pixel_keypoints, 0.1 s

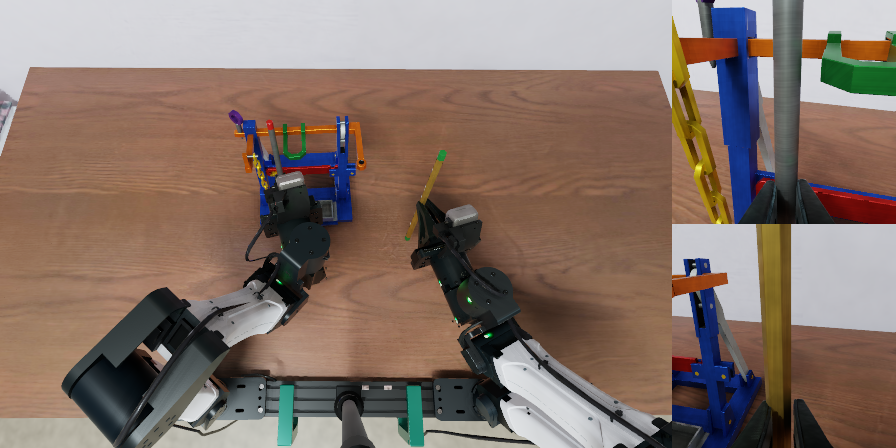R 150 -26 654, -31 -87 38, 95 -26 17, 11. L -96 -77 695, -28 -86 42, 96 -24 14, 10. Camera 796, 1 -34 -94

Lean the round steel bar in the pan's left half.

R618575500583480502593475499 L462510491451421487440424489
